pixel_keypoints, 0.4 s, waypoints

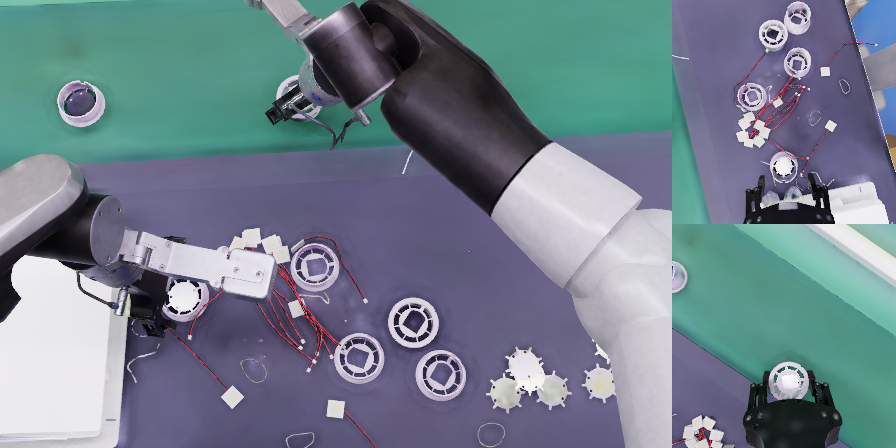R -42 -153 1000, -23 -2 97, 79 -59 17, 57. L -180 72 919, 17 28 94, -17 95 -26, 69. Camera 976, 0 -25 -97

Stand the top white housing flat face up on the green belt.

R485300521443342520487296517 L292557500328657499347534500
